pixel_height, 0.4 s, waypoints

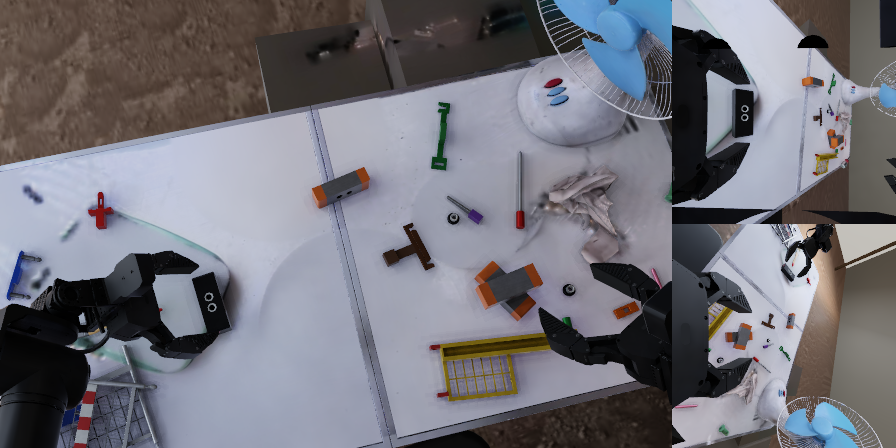R 303 904 227, -46 65 60, 78 -2 63, 89. L -195 1083 256, 66 71 23, 33 0 -94, 107. Camera 1112, 0 94 34, 100 0 0

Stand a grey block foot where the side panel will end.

R531284190495470478467 L196302059500500500499
